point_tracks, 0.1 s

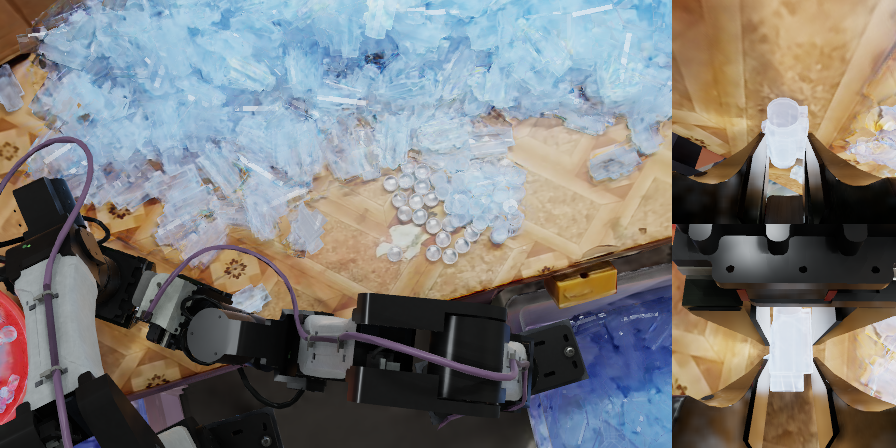R -218 107 1034, -84 -23 48, 35 -92 16, 33. L -248 95 1027, -1 20 98, 33 -92 19, 32. Camera 1058, 0 -18 -98
0: (240.0, 334.9, 0.976)
1: (158.9, 326.4, 1.030)
2: (174.5, 287.8, 1.039)
10: (118.7, 287.0, 0.910)
11: (150.5, 279.3, 1.032)
12: (135.1, 317.2, 1.023)

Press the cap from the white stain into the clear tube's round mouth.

0: (240.0, 335.3, 0.975)
1: (158.9, 325.8, 1.029)
2: (173.9, 288.9, 1.037)
10: (122.6, 289.8, 0.925)
11: (151.3, 285.4, 1.046)
12: (139.4, 315.0, 1.039)
